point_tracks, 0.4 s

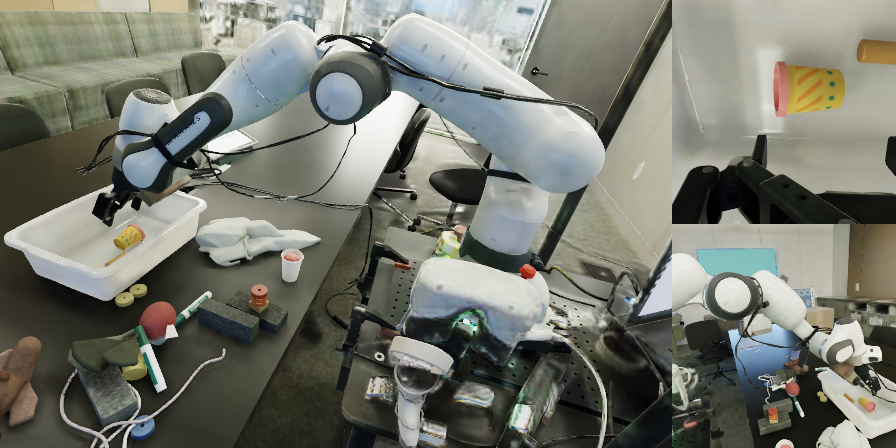R -526 -19 930, -51 67 54, -31 45 -84, 83. Camera 644, 16 -84 -52
0: (131.7, 180.1, 0.865)
1: (136.9, 207.4, 0.973)
2: (104.0, 225.5, 0.887)

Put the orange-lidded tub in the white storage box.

0: (140.7, 156.7, 0.788)
1: (146.0, 189.4, 0.897)
2: (110.9, 207.7, 0.810)
